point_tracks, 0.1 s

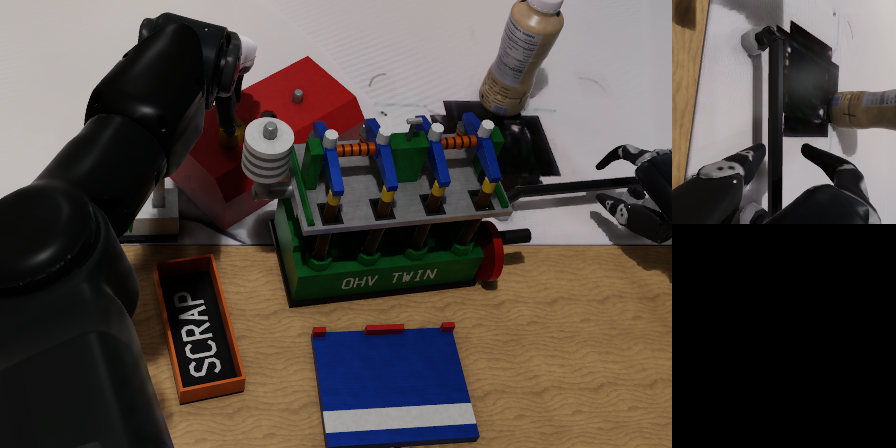R 308 -49 989, -58 -10 81, -5 -99 -16, 27, tips -1 92 171, -1 139 178, -14 100 120, -32 100 119, -50 103 119. L -109 -117 894, 2 60 80, 2 -80 60, 40, tips -1 94 166, -5 149 175, 7 102 116, 26 106 115, 44 111 111. Camera 759, 16 -60 -78
0: (696.2, 188.2, 0.892)
1: (600.9, 201.3, 0.993)
2: (600.7, 161.4, 0.985)
3: (-0.001, 0.092, 0.171)
4: (-0.001, 0.139, 0.178)
5: (-0.014, 0.100, 0.120)
6: (-0.032, 0.100, 0.119)
7: (-0.050, 0.103, 0.119)
10: (217.6, 22.4, 0.798)
11: (235.0, 92.3, 0.912)
12: (229.5, 133.7, 0.876)
13: (-0.001, 0.094, 0.166)
14: (-0.005, 0.149, 0.175)
15: (0.007, 0.102, 0.116)
16: (0.026, 0.106, 0.115)
17: (0.044, 0.111, 0.111)

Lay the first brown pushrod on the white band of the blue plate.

0: (688.3, 192.3, 0.865)
1: (595.7, 206.8, 0.970)
2: (592.1, 162.3, 0.959)
10: (225.4, 16.5, 0.792)
11: (244.5, 83.4, 0.911)
12: (235.9, 137.5, 0.862)
13: (-0.002, 0.089, 0.167)
14: (-0.006, 0.154, 0.175)
